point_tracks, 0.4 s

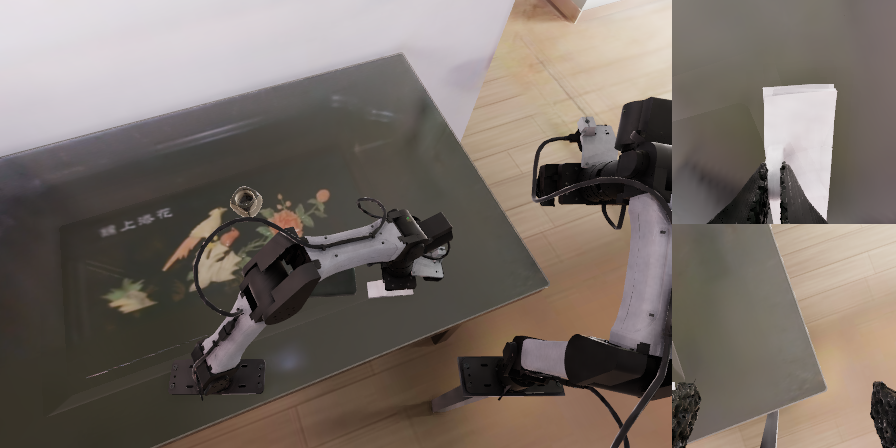R 405 -64 731, 1 -1 100, 100 -1 -1, 94. L 136 126 949, 6 44 90, 6 90 -44, 8. Camera 932, -2 -47 -88
0: (608.6, 181.6, 0.611)
1: (532.1, 188.6, 0.732)
2: (596.5, 187.8, 0.731)
10: (399.1, 259.8, 0.842)
11: (395.8, 284.5, 0.943)
12: (394.3, 272.7, 0.956)

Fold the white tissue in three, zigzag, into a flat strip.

0: (608.7, 181.6, 0.611)
1: (532.1, 188.7, 0.732)
2: (596.5, 187.9, 0.731)
10: (399.3, 257.8, 0.846)
11: (395.2, 280.9, 0.949)
12: (394.2, 272.6, 0.958)
